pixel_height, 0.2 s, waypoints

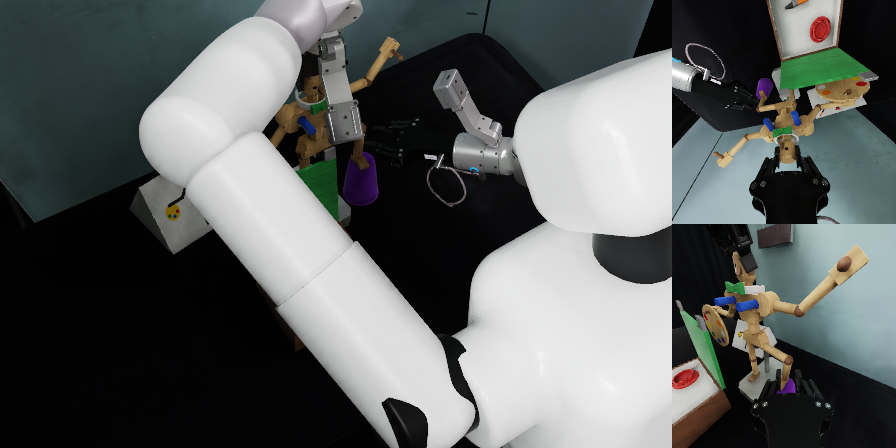R 73 975 946, -89 25 39, 38 -7 92, 26. L -30 811 904, -9 90 42, -95 4 -29, 29. Camera 1118, 1 79 62, 100 -1 0

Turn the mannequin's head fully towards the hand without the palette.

R377139143500500500501 L311081306499481501490
